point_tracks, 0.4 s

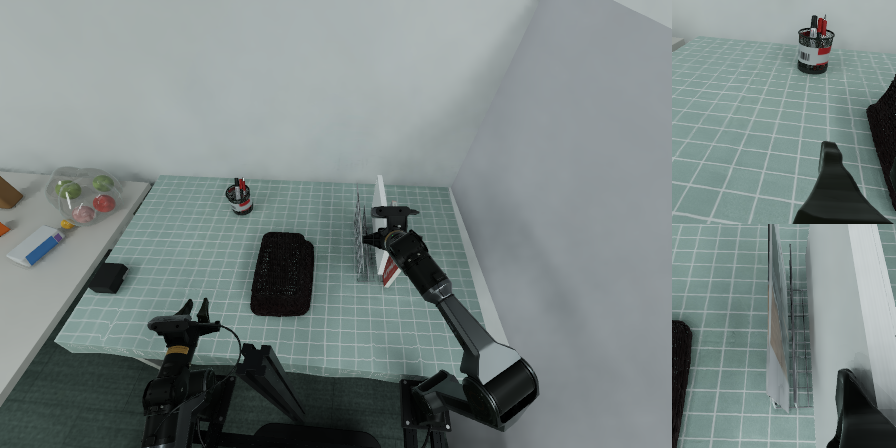R 135 29 764, -2 -11 99, 100 1 2, 14. L -367 212 755, -9 -61 79, 100 -4 8, 34. Camera 904, 3 -62 -79
0: (396.5, 242.4, 0.645)
1: (379.9, 234.6, 0.764)
2: (392.6, 234.7, 0.765)
10: (182.4, 347.0, 0.660)
11: (208.1, 303.3, 0.757)
12: (187.2, 304.6, 0.753)

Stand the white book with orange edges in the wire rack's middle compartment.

0: (392.0, 248.5, 0.664)
1: (379.5, 239.3, 0.783)
2: (386.7, 239.3, 0.783)
